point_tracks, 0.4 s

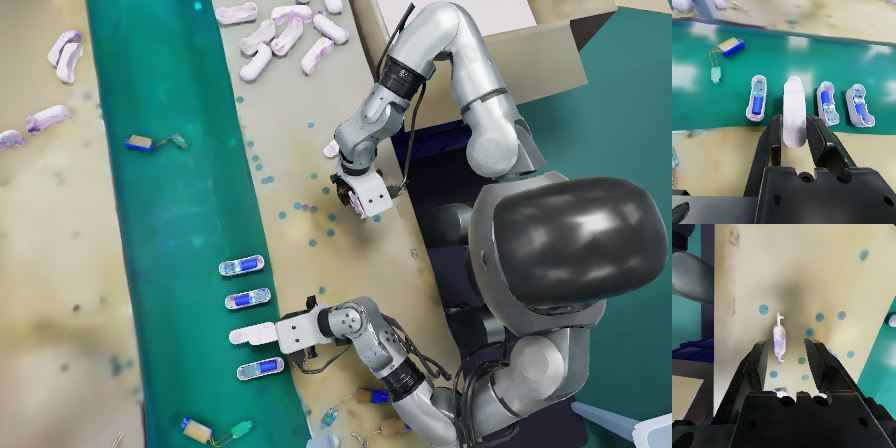R 39 -50 821, 5 48 88, -91 39 -16, 39. L -97 191 770, -78 27 57, -24 -96 13, 25. Camera 864, 0 -22 -98
0: (355.7, 159.2, 0.716)
1: (370.5, 192.0, 0.826)
2: (342.4, 203.8, 0.816)
10: (334.0, 321.9, 0.702)
11: (278.7, 319.2, 0.773)
12: (284.4, 344.1, 0.767)

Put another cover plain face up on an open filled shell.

0: (355.3, 161.8, 0.717)
1: (372.8, 188.8, 0.830)
2: (344.2, 201.7, 0.824)
10: (330.5, 326.1, 0.707)
11: (275.6, 333.0, 0.770)
12: (277.8, 344.4, 0.766)
